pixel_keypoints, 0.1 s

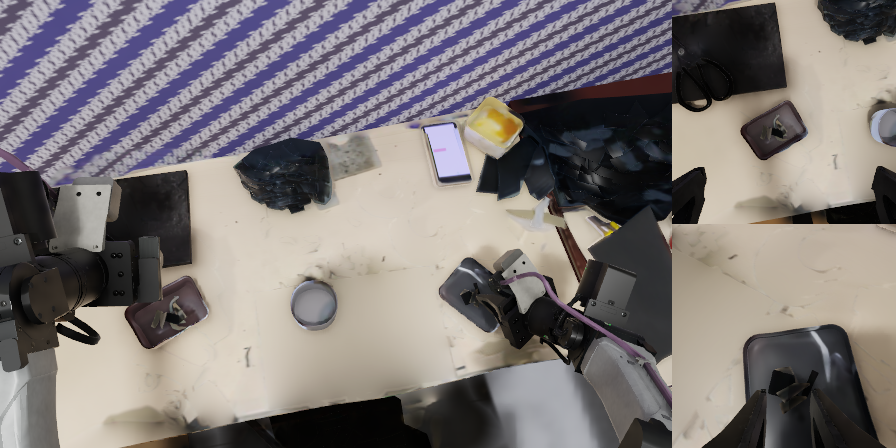R 248 113 834, -51 -21 83, 75 -58 32, 23. L -256 44 603, -1 -8 100, 100 -2 1, 90. Camera 875, 0 -40 -92

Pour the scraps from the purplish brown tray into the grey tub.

R712657511638624503652600501
